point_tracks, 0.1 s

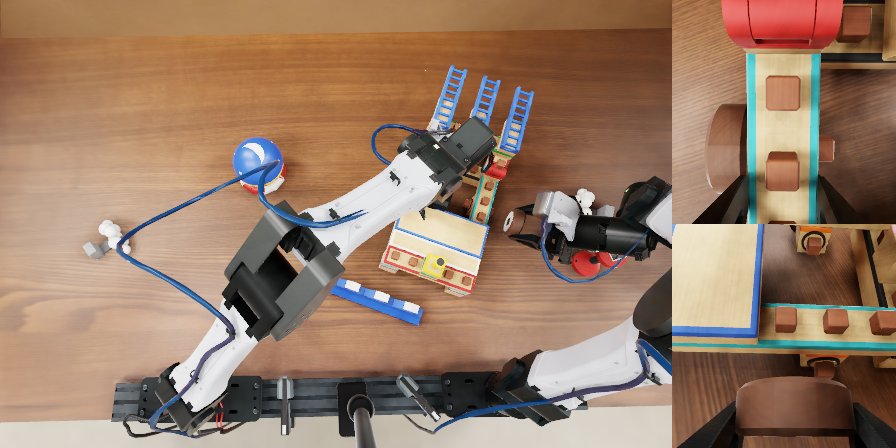R 326 2 749, -70 -11 71, 34 -92 19, 51. L 150 -71 776, 7 -4 100, 94 33 -6, 31. Camera 780, 0 -30 -95
0: (594.1, 233.4, 0.664)
1: (513.0, 243.3, 0.743)
2: (523.1, 206.8, 0.756)
10: (426.3, 182.1, 0.657)
11: (430.3, 190.3, 0.775)
12: (404.0, 181.3, 0.778)

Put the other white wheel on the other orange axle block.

0: (594.1, 233.4, 0.664)
1: (516.0, 232.4, 0.747)
2: (520.1, 217.5, 0.752)
10: (422.1, 177.7, 0.648)
11: (422.5, 185.9, 0.766)
12: (412.0, 182.5, 0.768)
